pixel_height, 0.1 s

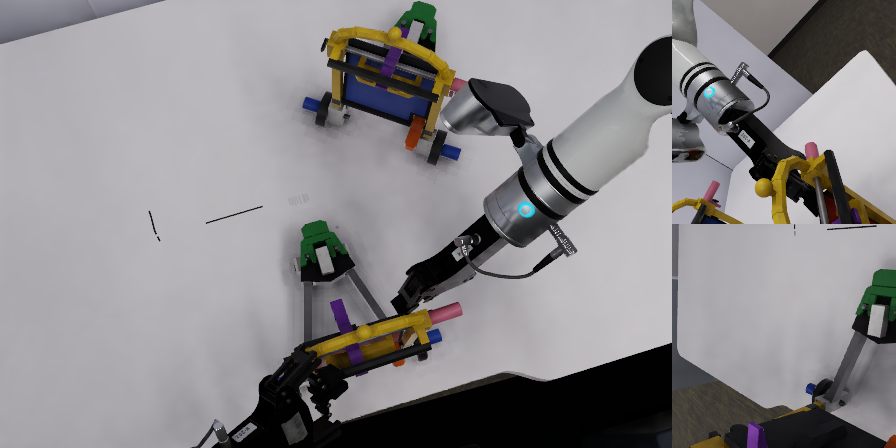R 66 803 134, -61 67 -42, 62 73 29, 0. L -5 764 56, 70 36 62, 22 71 -66, 9. Camera 978, 0 97 26, 100 0 0

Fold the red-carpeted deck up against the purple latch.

R404304175 L331383214500500500491
